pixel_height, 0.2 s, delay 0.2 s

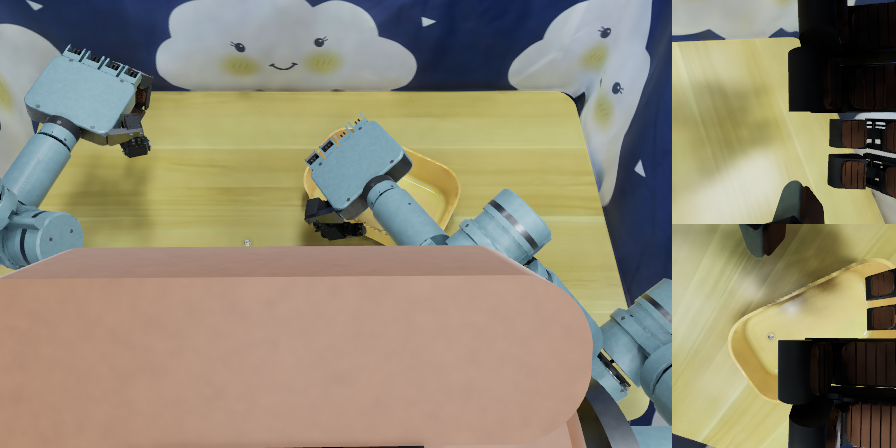R 36 704 380, 37 92 -12, 8 -16 -98, 81, tips -74 -62 116, -96 -155 118, -72 -168 115, -14 -81 61, 5 -92 51. L -292 679 497, -15 99 2, -10 -4 99, 21, tips -72 82 101, -70 109 105, -48 122 106, -12 82 60, 8 91 52. Camera 846, 1 90 44, 100 -1 0

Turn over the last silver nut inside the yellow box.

R370209142496508497521t499505503i493487497m493487496r500500500l500500501 L132125167500500500501t500500500i500500500m500500500r500500501l500500500
